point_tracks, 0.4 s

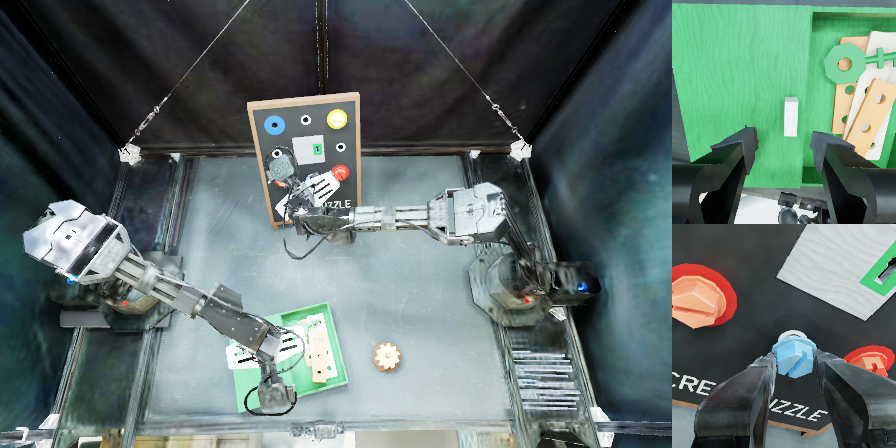R -60 -103 947, 0 -47 88, 83 -49 -26, 24. L -134 270 825, -2 43 90, 96 -23 13, 36. Camera 962, 0 -44 -90
0: (308.9, 202.5, 0.841)
1: (304.7, 186.8, 0.952)
2: (319.2, 177.7, 0.941)
10: (265.8, 340.5, 0.717)
11: (286.6, 345.9, 0.829)
12: (261.0, 353.0, 0.821)

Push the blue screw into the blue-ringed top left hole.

0: (310.0, 210.2, 0.817)
1: (309.4, 190.7, 0.926)
2: (316.2, 186.5, 0.921)
10: (265.8, 340.6, 0.717)
11: (286.6, 345.9, 0.829)
12: (261.1, 353.0, 0.822)
